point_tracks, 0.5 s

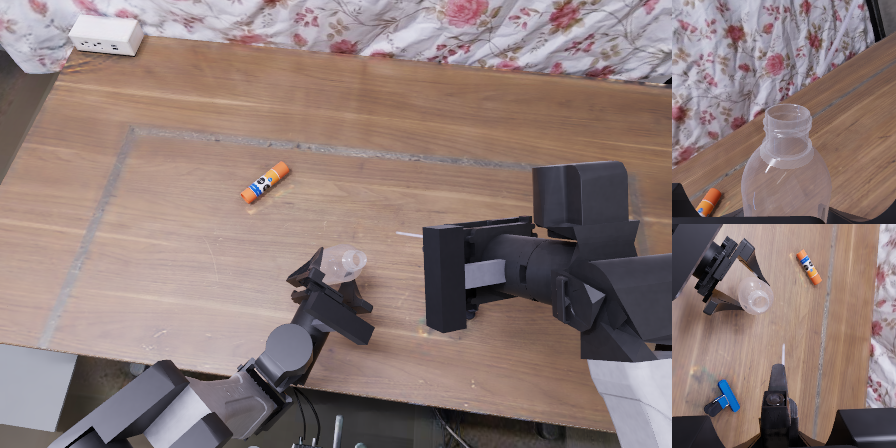R 173 29 546, -38 -6 92, -6 -99 -9, 26. L -5 64 735, 43 -80 42, 79 56 25, 56. Camera 782, 0 -43 -90
0: (562.7, 261.8, 0.435)
1: (479.5, 266.8, 0.548)
2: (478.4, 229.3, 0.544)
10: (298.7, 329.3, 0.685)
11: (351.0, 275.6, 0.745)
12: (314.3, 250.8, 0.726)

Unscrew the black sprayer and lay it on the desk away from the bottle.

0: (539.0, 235.1, 0.582)
1: (488.6, 225.5, 0.699)
2: (489.1, 212.8, 0.695)
10: (197.6, 302.6, 0.707)
11: (261.2, 259.6, 0.753)
12: (246.4, 245.7, 0.760)
